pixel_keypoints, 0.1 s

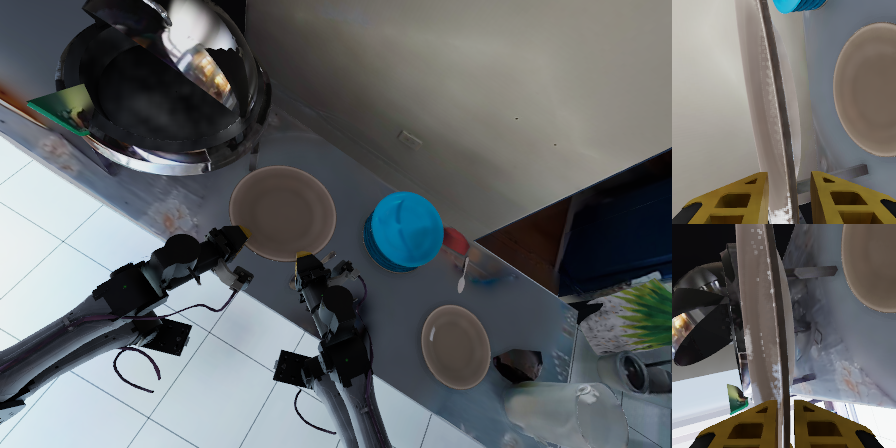R -80 76 752, -41 -74 54, -16 64 75, 3. L -204 29 732, 62 -37 70, -50 50 71, 17. Camera 988, 28 -36 -89

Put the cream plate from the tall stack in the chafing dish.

R485616502466546506465552499 L361555499408522491411515507
